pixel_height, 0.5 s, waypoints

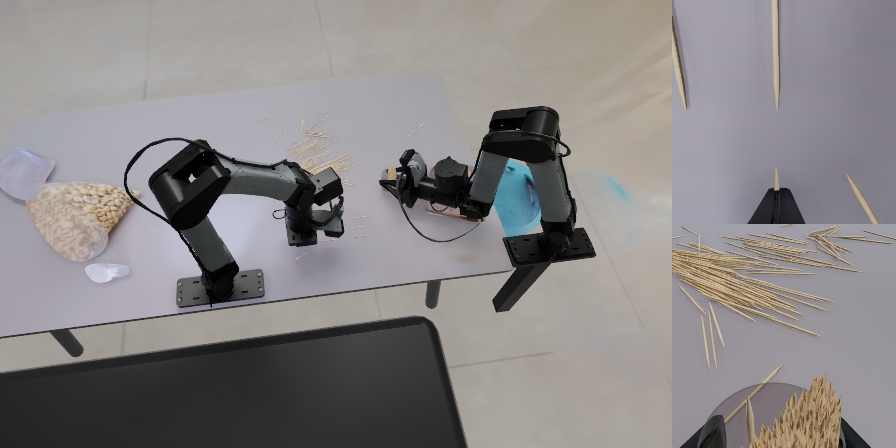R 137 999 731, -83 26 49, 50 0 86, 37. L -80 1024 558, 0 100 0, 14 0 -99, 1. Camera 1037, 0 86 51, 100 0 0

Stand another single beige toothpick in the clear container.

R388178037500501500491 L306231043502499487499
